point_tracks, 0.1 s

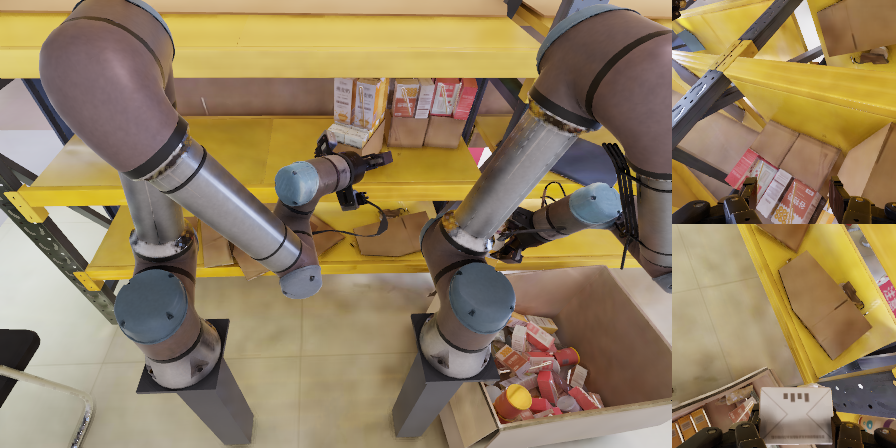R 440 61 948, -22 34 91, 36 -84 40, 51. L 103 -162 865, 59 -30 75, -77 8 64, 61. Camera 660, 2 -69 -73
0: (529.6, 232.2, 0.839)
1: (495.4, 257.8, 0.934)
2: (499.9, 235.2, 0.962)
10: (350.2, 167.6, 0.776)
11: (364.0, 161.9, 0.891)
12: (391.5, 155.5, 0.839)

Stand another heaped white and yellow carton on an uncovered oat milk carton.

0: (505.5, 204.7, 0.802)
1: (470.7, 234.7, 0.890)
2: (470.9, 218.4, 0.915)
10: (347.3, 180.4, 0.778)
11: (374.0, 184.2, 0.886)
12: (397.6, 164.6, 0.811)
